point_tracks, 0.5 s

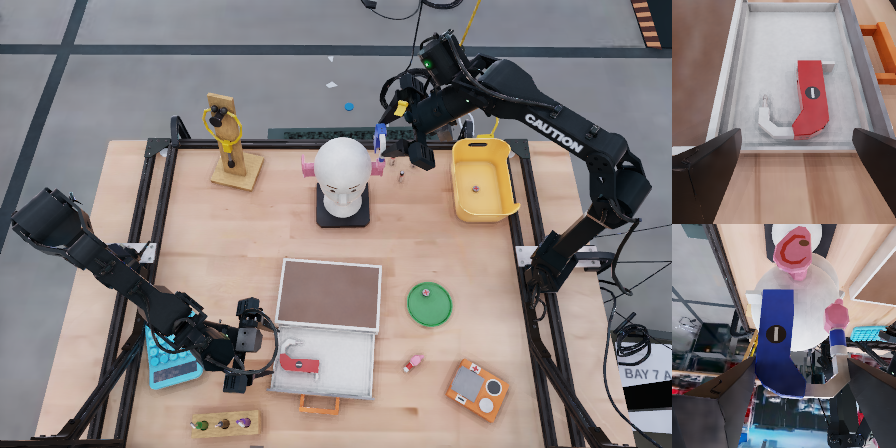R 95 -165 882, -70 29 65, 5 93 -35, 64. L -134 262 951, 71 34 61, -8 91 -41, 78. Camera 1031, -1 -40 -91
0: (438.5, 109.5, 0.804)
1: (383.6, 119.0, 0.897)
2: (387.6, 157.1, 0.868)
10: (220.7, 339.9, 0.878)
11: (267.7, 375.6, 0.931)
12: (274.5, 327.1, 0.971)

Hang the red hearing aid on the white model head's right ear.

0: (435.6, 107.5, 0.816)
1: (382.6, 125.7, 0.902)
2: (383.8, 144.7, 0.885)
10: (220.7, 339.9, 0.878)
11: (267.6, 376.0, 0.931)
12: (274.5, 326.9, 0.972)
